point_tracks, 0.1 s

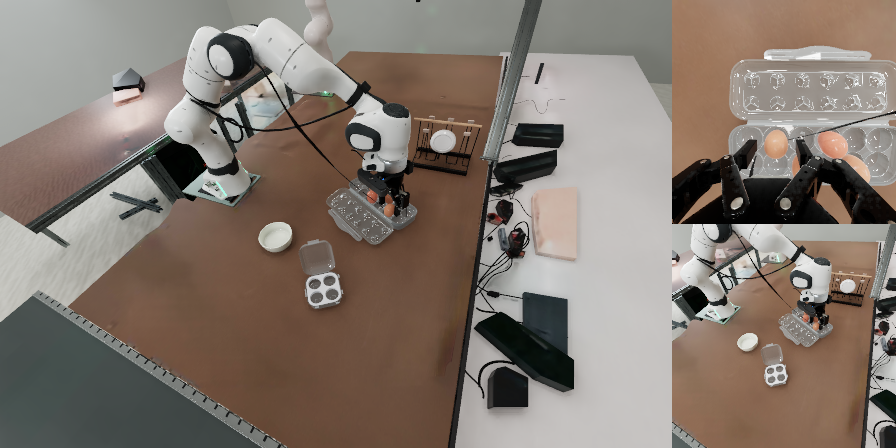R 192 -57 959, 10 65 75, -59 -57 57, 62. Camera 752, -11 -65 -76
0: (391.3, 182.6, 0.868)
1: (397.6, 214.5, 0.935)
2: (381.5, 202.1, 0.982)

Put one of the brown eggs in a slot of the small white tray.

0: (391.6, 182.3, 0.869)
1: (394.0, 211.1, 0.947)
2: (385.9, 204.8, 0.971)
